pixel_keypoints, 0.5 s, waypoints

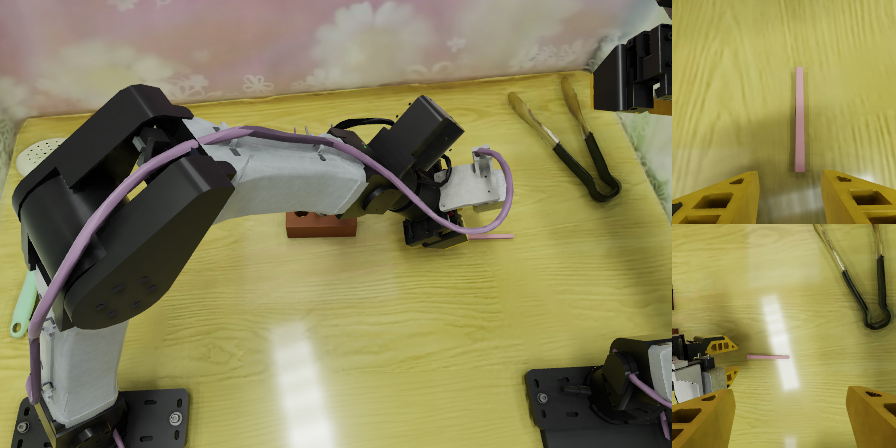R 297 -124 475, -17 7 98, 99 3 16, 59. L 166 -6 653, 68 26 69, 7 91 -42, 32. Camera 634, 2 -43 -90

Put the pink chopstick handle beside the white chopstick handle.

R891243495760310497832317497 L575455498630524491624468494
